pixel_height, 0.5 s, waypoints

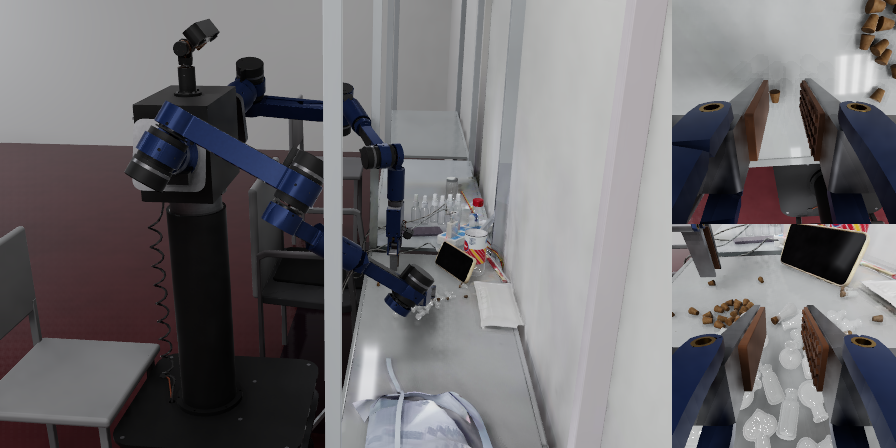R 226 808 1725, 28 30 91, 96 -1 -29, 23. L 169 819 1910, 1 100 2, -21 3 -98, 21. Camera 858, 0 34 94, 100 0 0

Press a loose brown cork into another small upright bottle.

R422290043500500501499 L395265030501498499502
